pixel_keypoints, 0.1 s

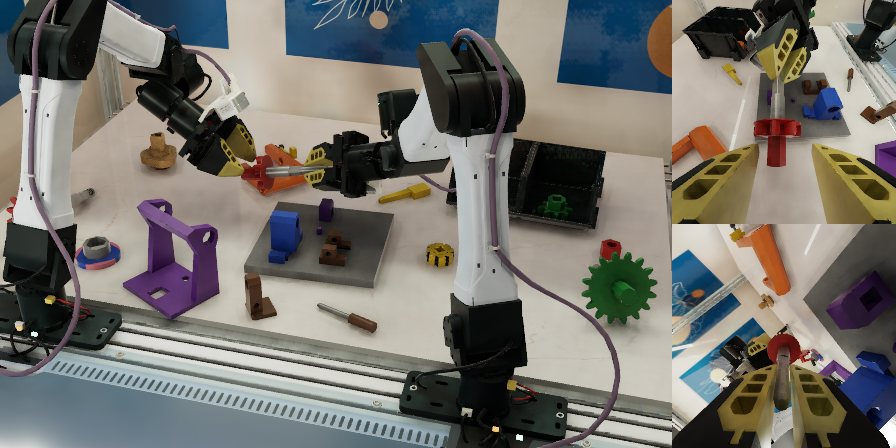R -39 -86 1382, -82 7 56, -2 99 -16, 12. L -148 -99 1397, 79 61 6, -28 44 -85, 50. Camera 756, 0 -85 -52

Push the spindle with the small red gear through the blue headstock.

R539407500476410499475429501 L354350510404432509421406511
